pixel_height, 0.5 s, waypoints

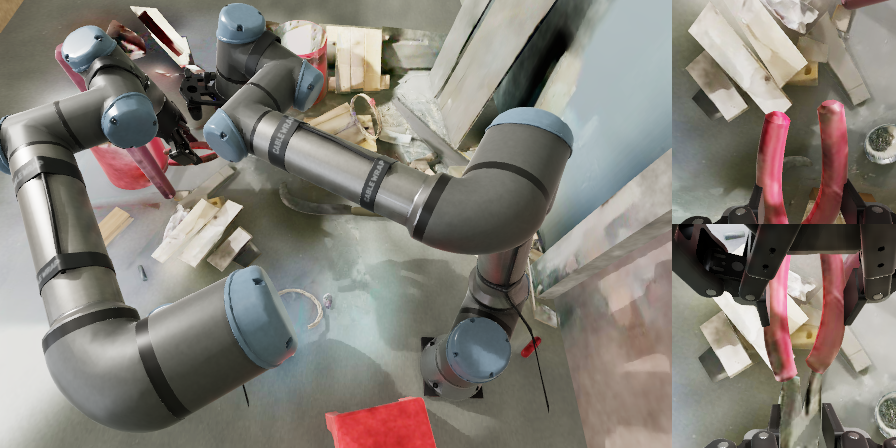R -227 707 593, -27 96 -1, -30 -7 95, 32. L -302 706 574, 22 96 15, -30 -8 95, 53. Camera 1019, 2 87 48, 100 -2 0

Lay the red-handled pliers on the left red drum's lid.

R230145311500500500516 L195151312500500500460
